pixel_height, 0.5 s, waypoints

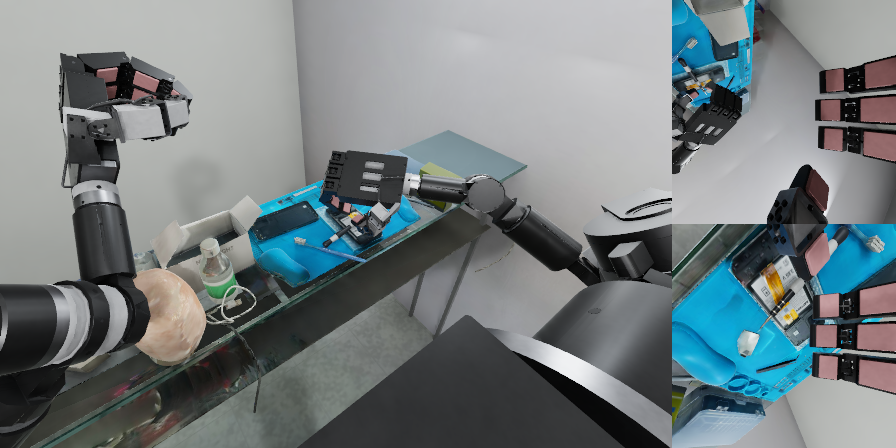R 32 498 603, -64 71 -29, -46 -5 88, 34, tips -22 93 159, -34 126 154, -39 146 131, -36 166 105. L -224 174 467, 56 -70 44, 39 -24 -89, 42, tips -21 -99 156, -31 -140 156, -39 -161 133, -36 -178 105. Base. Head -36 41. Camera 563, 0 66 75, 100 0 0

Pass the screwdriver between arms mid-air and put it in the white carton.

R349217055500500500499t500500500i500500500m500500500r500500500 L182102389500500500499t500500499i500499501m500499501 B500500500
